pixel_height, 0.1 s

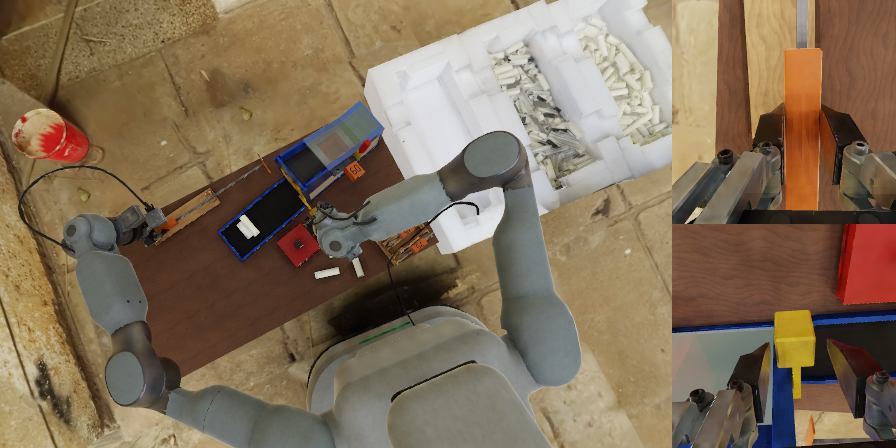R -56 1229 142, -24 93 27, -76 0 -66, 40. L -486 1263 105, 19 97 14, 55 1 -83, 20. Camera 1493, 0 100 9, 100 0 0

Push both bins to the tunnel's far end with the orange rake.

R316215260499501499507 L159227225498498501480
